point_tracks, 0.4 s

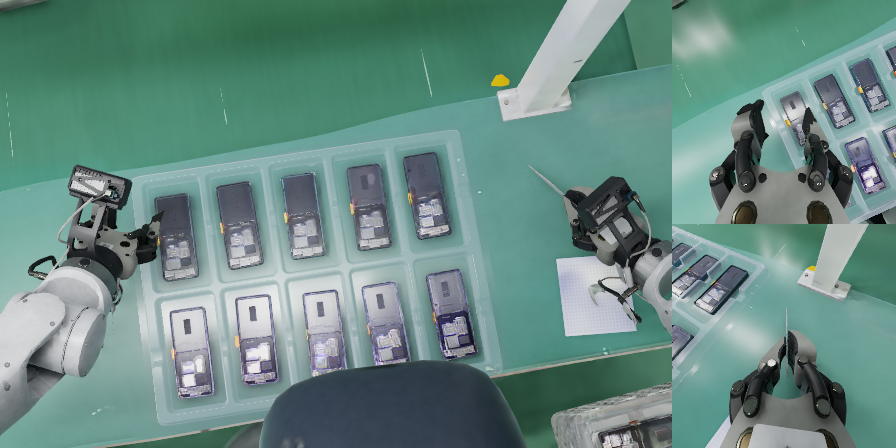R 333 -35 1179, -56 -57 60, 77 -63 11, 2. L -268 -14 1112, 19 -56 81, 97 25 -5, 50. Camera 1205, 0 -17 -99
0: (633.0, 249.1, 1.108)
1: (562.5, 204.3, 1.178)
2: (573.7, 194.8, 1.180)
10: (100.7, 266.8, 1.015)
11: (162.4, 220.3, 1.111)
12: (113.0, 207.2, 1.114)

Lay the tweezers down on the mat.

0: (629.1, 251.0, 1.120)
1: (560.0, 205.7, 1.190)
2: (570.2, 197.1, 1.192)
10: (100.7, 266.8, 1.015)
11: (162.4, 220.2, 1.111)
12: (112.9, 207.2, 1.114)
